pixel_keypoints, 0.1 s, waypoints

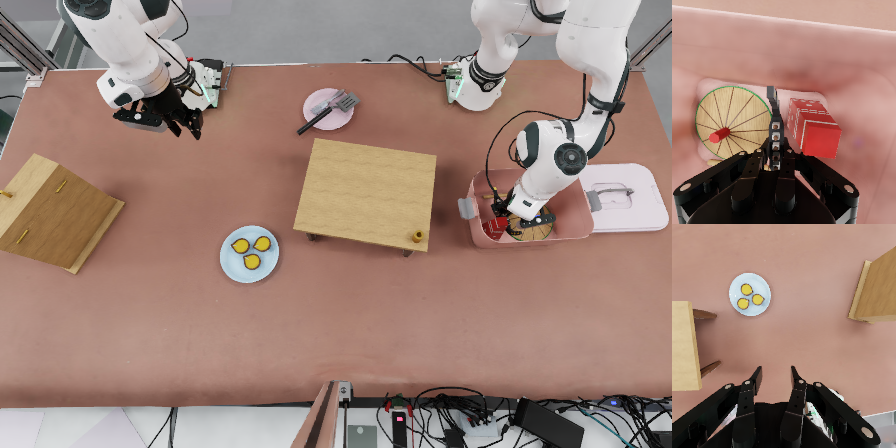R -372 -228 845, 2 34 94, -98 -16 8, 49. L 521 -33 1054, 5 32 95, -98 19 -1, 24. Camera 1046, -2 -34 -94

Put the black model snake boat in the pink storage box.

R329315500364367501341362500 L682464516661488514667486514
